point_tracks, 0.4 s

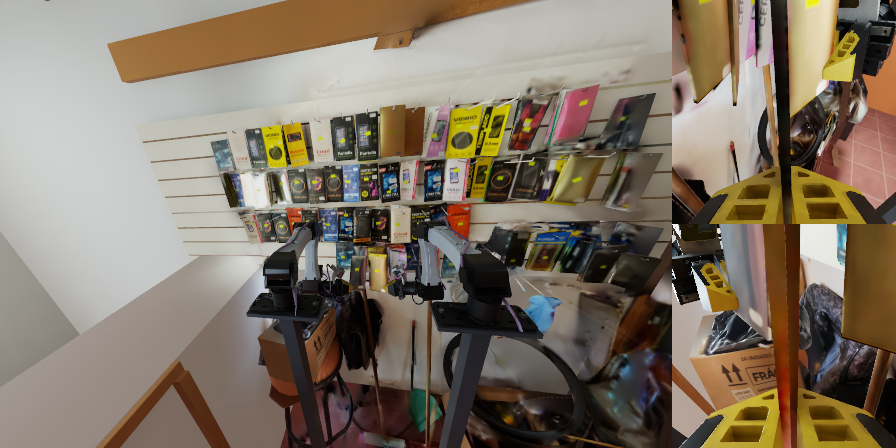R 233 294 921, -85 12 52, 50 -17 85, 5. L 71 301 944, 98 6 17, 16 15 -97, 2. Camera 694, -8 -93 -37
0: (413.1, 288.4, 0.859)
1: (385.3, 288.3, 0.911)
2: (386.8, 285.9, 0.932)
10: (326.0, 287.0, 0.923)
11: (351.5, 288.2, 0.933)
12: (350.4, 286.1, 0.955)

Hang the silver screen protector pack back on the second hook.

0: (414.5, 289.4, 0.859)
1: (386.7, 288.4, 0.913)
2: (387.9, 286.5, 0.930)
10: (325.8, 287.0, 0.923)
11: (351.3, 288.1, 0.935)
12: (350.3, 286.2, 0.954)
